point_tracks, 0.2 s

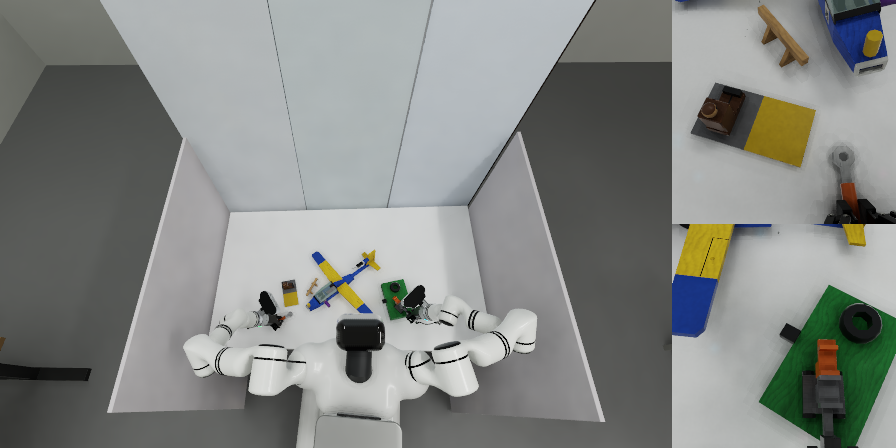R 305 363 1420, -15 27 95, 74 -60 29, 23. L -239 406 1490, 35 25 90, 51 75 -41, 11. Camera 1522, -2 -46 -89
0: (423.2, 313.0, 1.306)
1: (408.0, 317.6, 1.414)
2: (415.2, 310.3, 1.427)
10: (264.5, 319.6, 1.382)
11: (281.3, 323.0, 1.484)
12: (278.0, 316.6, 1.497)

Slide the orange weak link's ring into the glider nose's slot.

0: (423.2, 313.0, 1.307)
1: (407.9, 317.6, 1.414)
2: (415.3, 310.2, 1.427)
10: (263.9, 319.1, 1.373)
11: (280.1, 321.3, 1.477)
12: (278.0, 317.2, 1.486)
